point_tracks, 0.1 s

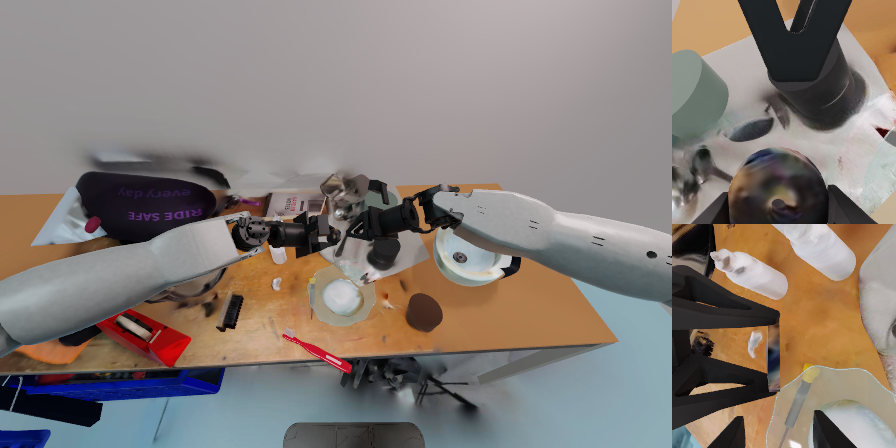R 45 21 587, -74 26 62, 66 11 74, 28. L -13 33 621, 79 6 61, 12 96 -25, 40. Base. Head 0 48. Camera 656, 0 -66 -75
0: (397.5, 219.3, 0.512)
1: (348.0, 231.6, 0.569)
2: (359.8, 233.3, 0.604)
10: (289.4, 234.7, 0.548)
11: (332.3, 247.7, 0.613)
12: (329.7, 225.4, 0.628)
base: (0.000, 0.000, 0.000)
head: (0.000, 0.846)

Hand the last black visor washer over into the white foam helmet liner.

0: (397.3, 219.8, 0.513)
1: (347.7, 231.9, 0.569)
2: (359.6, 233.6, 0.605)
10: (290.3, 235.1, 0.548)
11: (332.9, 246.2, 0.614)
12: (330.8, 227.8, 0.627)
